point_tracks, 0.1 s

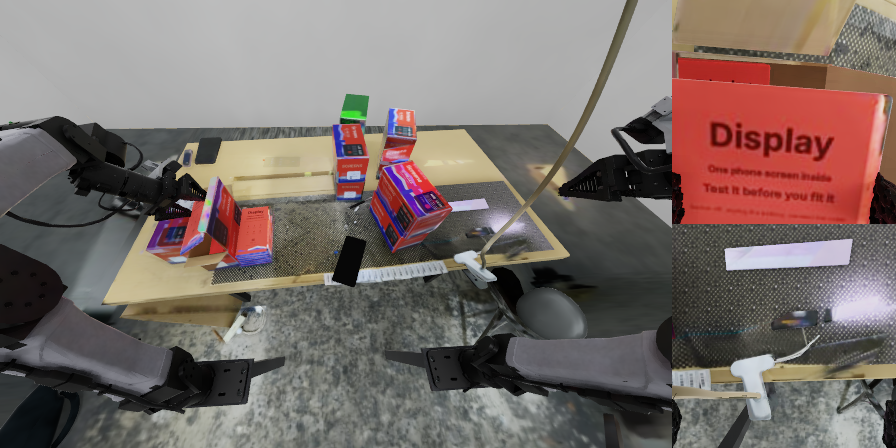R 472 -63 347, -6 9 99, 100 -3 6, 94. L -367 -49 499, 43 24 87, 84 -45 -29, 82. Camera 546, 2 -54 -84
0: (730.8, 162.5, 0.228)
1: (562.8, 190.2, 0.344)
2: (619.2, 189.2, 0.351)
10: (136.6, 187.0, 0.394)
11: (210.2, 196.0, 0.484)
12: (186.0, 214.5, 0.514)

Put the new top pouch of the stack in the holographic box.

0: (730.9, 162.5, 0.228)
1: (562.8, 190.2, 0.343)
2: (619.2, 189.2, 0.351)
10: (143.6, 187.7, 0.404)
11: (211.9, 198.6, 0.496)
12: (192.9, 212.8, 0.520)
